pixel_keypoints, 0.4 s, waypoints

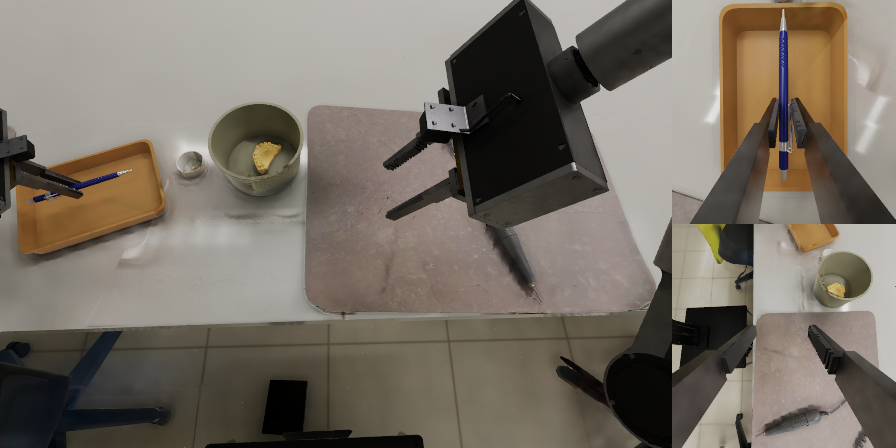R 64 -40 391, -55 34 76, 1 -91 42, 55. L -409 -56 571, 36 24 90, 37 85 -38, 12. Camera 555, 1 -41 -91

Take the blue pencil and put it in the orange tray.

R659351500562488503558403498 L156414535246464534245448525
